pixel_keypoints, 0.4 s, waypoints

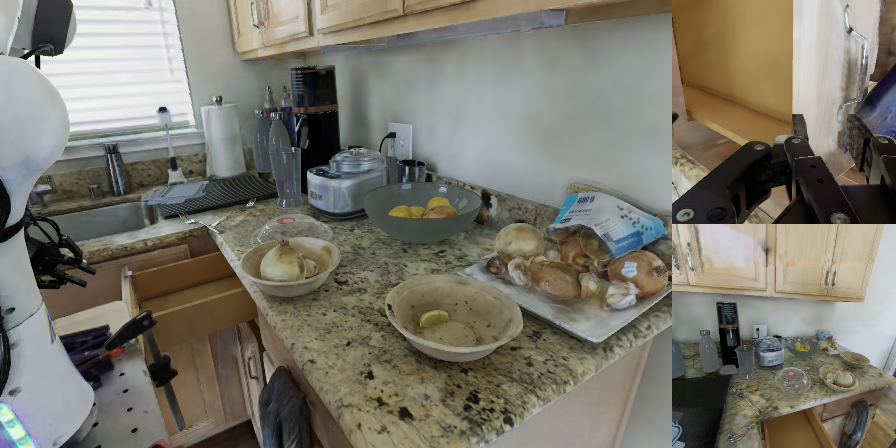R -591 124 912, 66 49 57, -58 81 -2, 32. Camera 412, -5 -93 -37

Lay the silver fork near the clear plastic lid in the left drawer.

R270433550304489557287502537
